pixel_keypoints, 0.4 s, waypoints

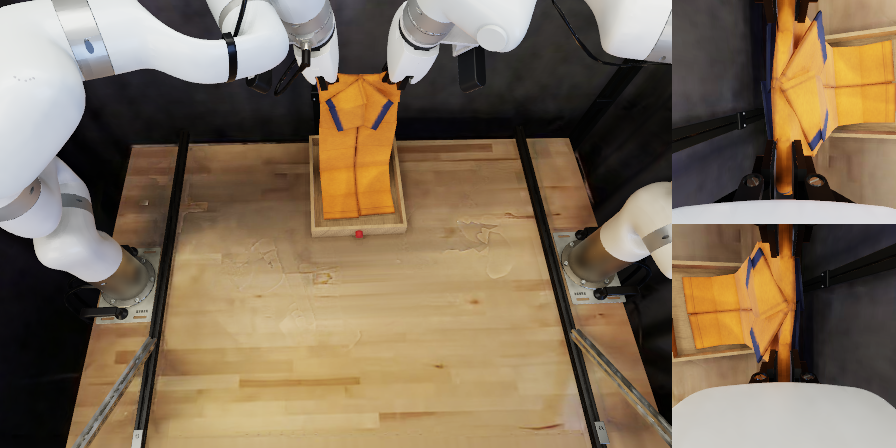R 106 -289 823, -18 13 98, 0 -99 13, 12. L -11 -290 826, 18 12 98, 0 99 -12, 12. Camera 964, 0 -43 -90

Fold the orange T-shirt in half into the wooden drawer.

R574228532553282530552268527 L482230532494283529494269527
